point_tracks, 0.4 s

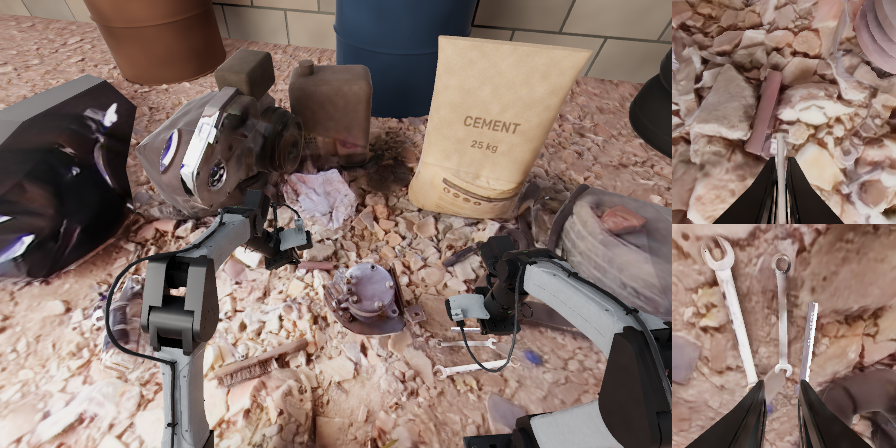R 335 232 760, 0 66 75, -2 -75 66, 25. L -109 95 900, 54 42 73, 18 79 -59, 9. Camera 850, -2 -64 -77
0: (503.2, 300.3, 0.669)
1: (486.4, 335.7, 0.745)
2: (480.3, 316.8, 0.774)
10: (264.9, 242.4, 0.813)
11: (296.4, 264.0, 0.892)
12: (295.1, 254.8, 0.909)

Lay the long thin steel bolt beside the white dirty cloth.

0: (503.2, 300.4, 0.669)
1: (486.5, 336.0, 0.744)
2: (480.2, 316.5, 0.775)
10: (308.6, 227.7, 0.866)
11: (336.5, 242.6, 0.952)
12: (333.9, 237.3, 0.963)
